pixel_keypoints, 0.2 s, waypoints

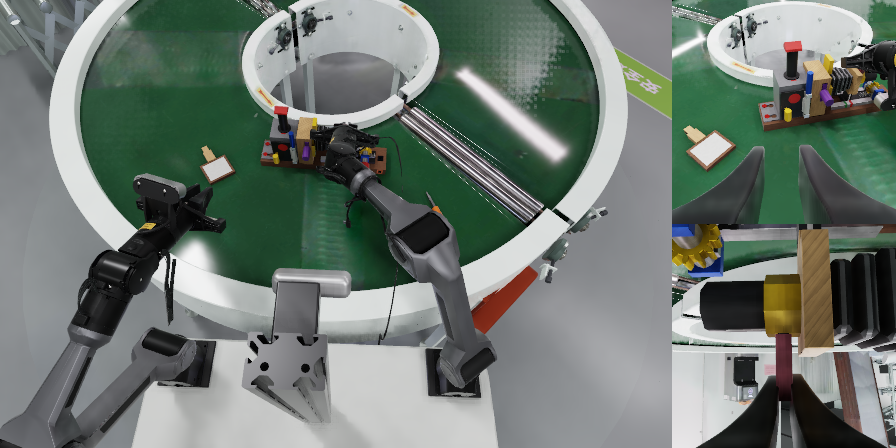R 26 -241 1013, 9 -53 84, -99 -9 5, 8. L -252 -59 755, 28 -60 75, 95 27 -14, 21. Camera 921, 1 -47 -88

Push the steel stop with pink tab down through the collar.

R507383500515358500506356500 L328511500377459500356448500
